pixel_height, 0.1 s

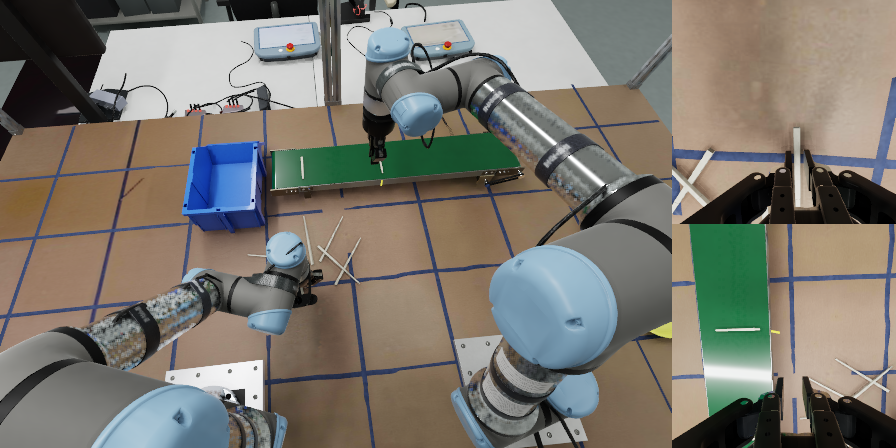R 87 705 566, 0 100 0, 9 0 -100, 22. L -116 923 285, -1 100 4, -98 0 -18, 16. Camera 946, -2 89 46, 100 2 0

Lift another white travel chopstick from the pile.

R374157241500500500499 L301287019500500500499
